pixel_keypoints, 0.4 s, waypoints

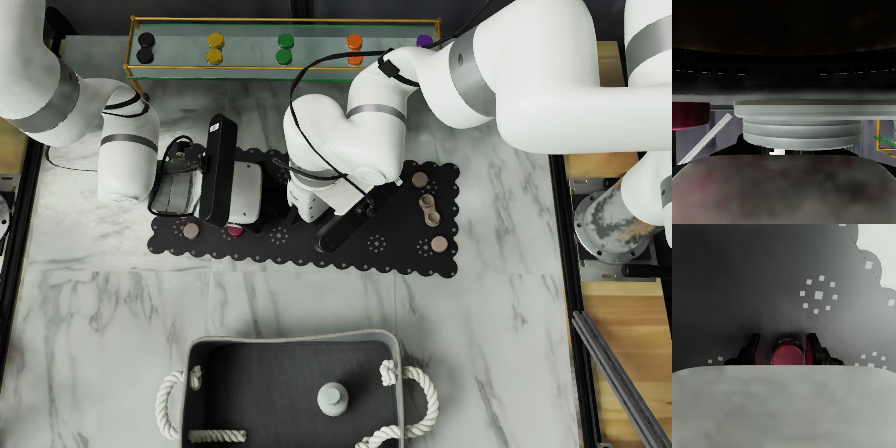R -27 -27 1027, 0 34 94, -69 68 -24, 36. L -72 -35 1026, 94 13 31, 2 -94 34, 27. Camera 978, -1 -34 -94

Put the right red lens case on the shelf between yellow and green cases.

R480426502485449503481491500 L386453501458453499457486501
